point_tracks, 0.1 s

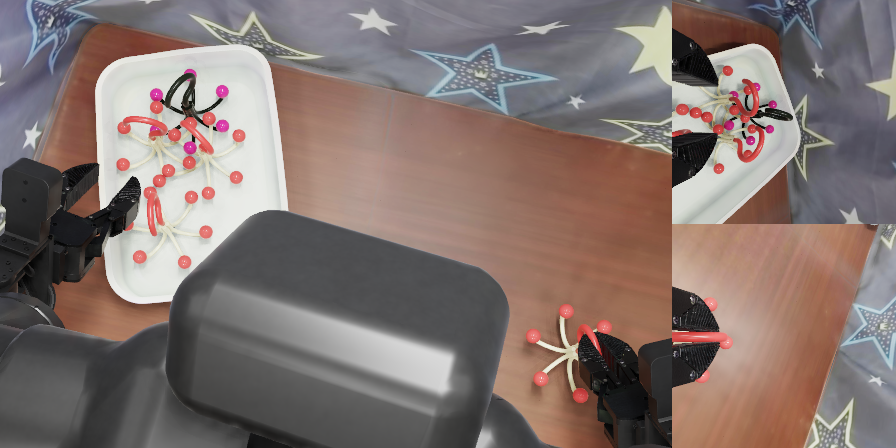R 314 149 1019, -15 -44 88, 97 -22 5, 8. L -273 -50 1013, 25 -54 80, 94 33 -8, 42. Camera 1179, 0 -22 -98
0: (639.9, 409.4, 0.913)
1: (582.8, 349.1, 1.018)
2: (605.1, 343.8, 1.019)
10: (59.6, 237.3, 0.916)
11: (134.6, 191.1, 1.010)
12: (87.4, 174.5, 1.015)

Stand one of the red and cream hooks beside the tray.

0: (633.6, 410.0, 0.935)
1: (581.3, 350.8, 1.041)
2: (596.7, 347.1, 1.042)
10: (59.6, 237.3, 0.916)
11: (134.6, 191.2, 1.010)
12: (87.4, 174.5, 1.015)
